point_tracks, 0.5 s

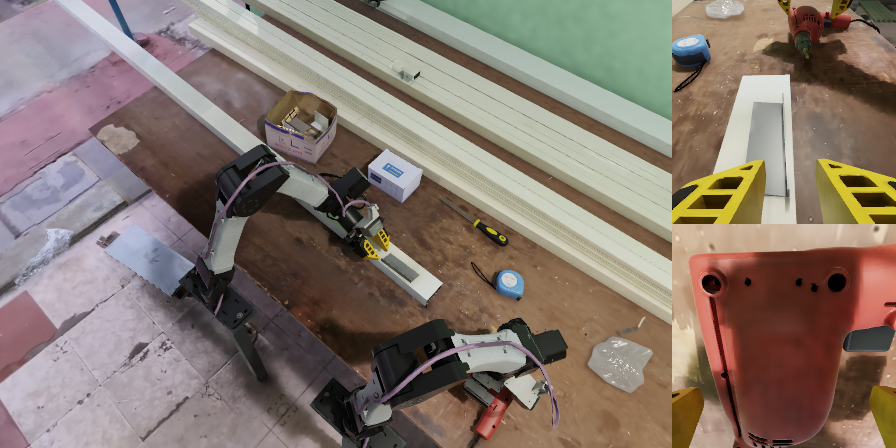R 340 331 1025, 7 44 89, -64 71 -30, 94. L 111 70 1163, 67 74 -3, -69 61 -39, 28. Camera 1107, 0 -53 -85
0: (503.1, 363.5, 0.918)
1: (502.7, 352.4, 1.042)
2: (475.1, 394.0, 1.007)
10: (348.0, 216.4, 1.167)
11: (373.7, 257.7, 1.154)
12: (386.1, 245.7, 1.173)

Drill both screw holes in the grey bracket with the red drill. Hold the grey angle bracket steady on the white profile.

0: (500.2, 363.3, 0.940)
1: (501.3, 352.1, 1.064)
2: (474.6, 393.3, 1.031)
10: (349.1, 220.6, 1.178)
11: (375.2, 261.1, 1.169)
12: (386.8, 249.1, 1.187)
